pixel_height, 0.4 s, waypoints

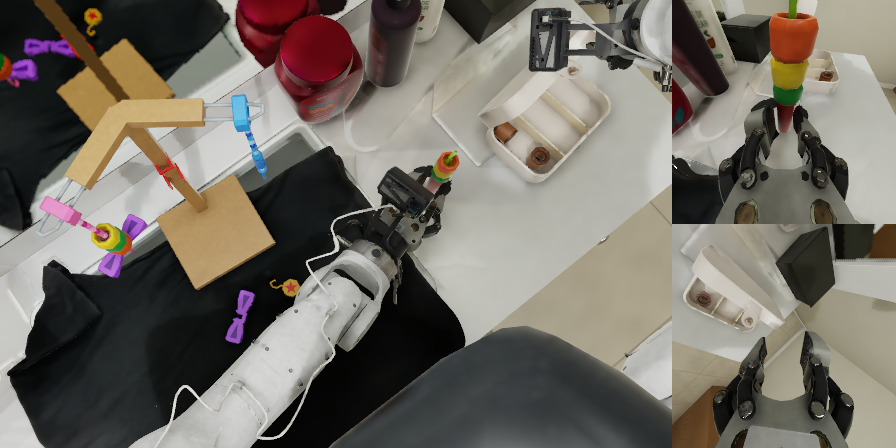R 327 731 419, -10 86 49, -5 -50 87, 49. L 148 918 265, 60 18 78, 80 -3 -60, 21. Camera 980, 0 98 21, 100 0 0

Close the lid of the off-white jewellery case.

R605045230481541527501 L435182062500500500479
